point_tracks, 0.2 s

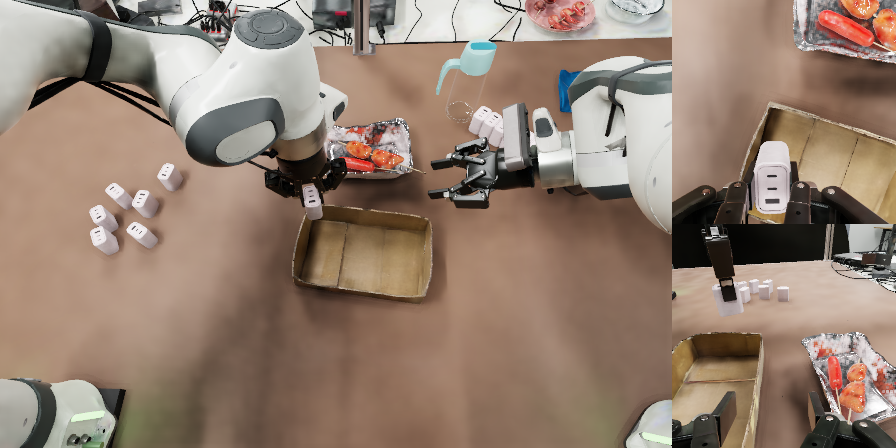R 187 -84 749, -86 9 51, 18 -86 47, 64. L -43 -48 715, 8 43 90, 98 -18 0, 29. Camera 782, -5 -46 -89
0: (502.8, 169.2, 0.688)
1: (433.4, 197.9, 0.729)
2: (436.4, 162.0, 0.768)
10: (301.8, 158.6, 0.607)
11: (325.2, 194.8, 0.715)
12: (298.7, 199.6, 0.715)

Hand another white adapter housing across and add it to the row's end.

0: (481.6, 189.9, 0.661)
1: (413.2, 224.7, 0.696)
2: (412.1, 184.7, 0.735)
10: (347.7, 161.6, 0.602)
11: (355.3, 202.2, 0.708)
12: (344.1, 202.4, 0.709)
